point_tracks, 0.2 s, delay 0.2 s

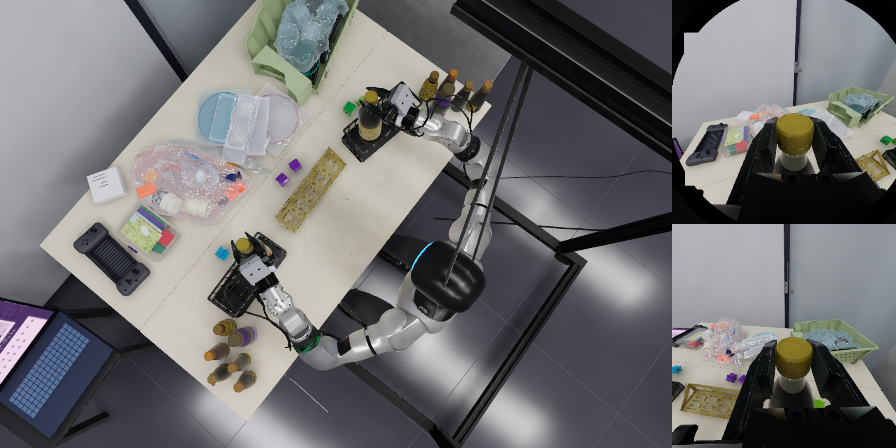R 74 -306 1160, -88 -46 15, 48 -87 14, 33. L -218 37 1109, -55 -81 20, 84 -55 7, 32. Camera 1410, 0 -16 -99
0: (411.9, 117.7, 1.143)
1: (361.8, 105.5, 1.156)
2: (372.1, 87.2, 1.164)
10: (268.1, 284.1, 1.086)
11: (250.6, 234.0, 1.111)
12: (231.3, 246.5, 1.108)

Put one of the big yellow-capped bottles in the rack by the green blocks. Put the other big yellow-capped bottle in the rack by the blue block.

0: (409.4, 122.5, 1.161)
1: (363.2, 104.0, 1.172)
2: (367.1, 97.1, 1.174)
10: (271.2, 283.2, 1.105)
11: (247.5, 237.5, 1.124)
12: (240.2, 242.2, 1.123)
